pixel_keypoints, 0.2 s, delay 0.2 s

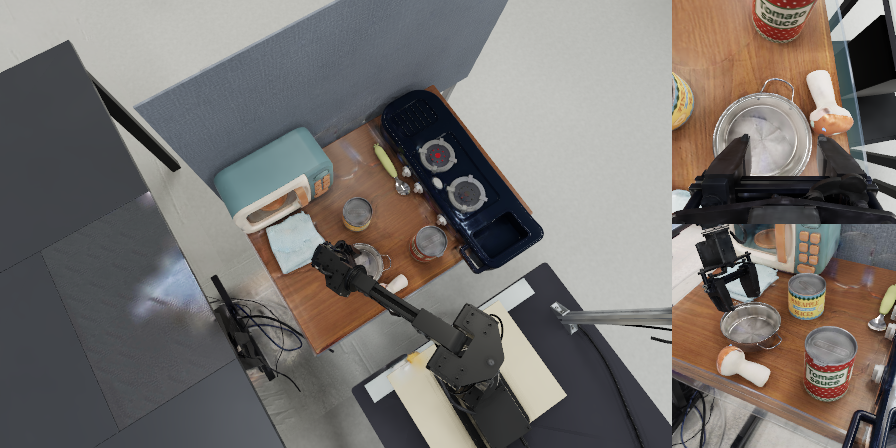R 50 89 806, 44 21 87, 39 83 -40, 48. Camera 889, 0 -24 -97

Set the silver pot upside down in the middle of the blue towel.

R442571568486544527494593533
